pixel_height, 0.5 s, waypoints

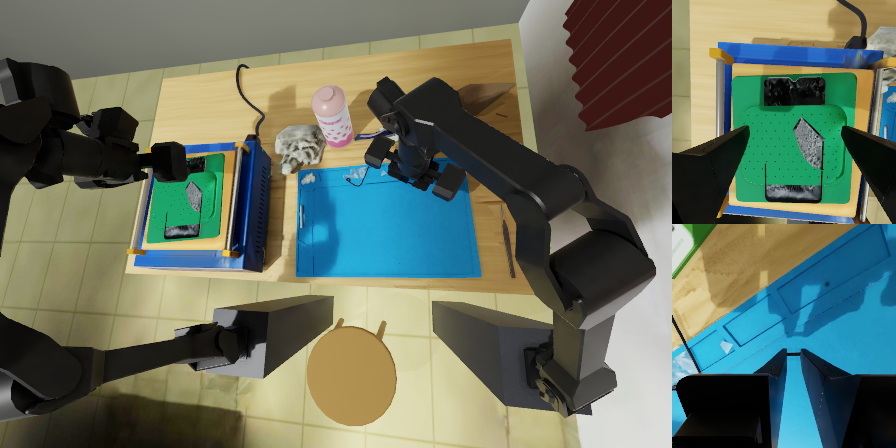R 61 569 217, 3 100 -2, 86 -3 -52, 10. L -412 412 205, -5 97 25, 100 5 3, 85. Camera 601, -18 96 22, 98 18 0

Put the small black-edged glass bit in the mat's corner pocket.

R439164021501500500490 L164174188499500500501
